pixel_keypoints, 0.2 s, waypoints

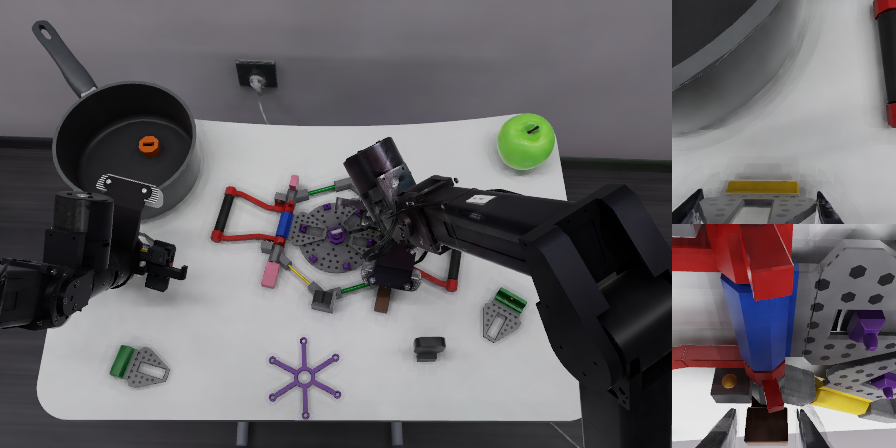R 90 -21 902, 8 -7 99, -98 -18 7, 28. L -258 32 871, 13 -15 98, 96 25 -9, 51. Camera 841, 2 -42 -91

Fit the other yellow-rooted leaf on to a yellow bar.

R568483477585482480547471481 L263557483319533487297524483
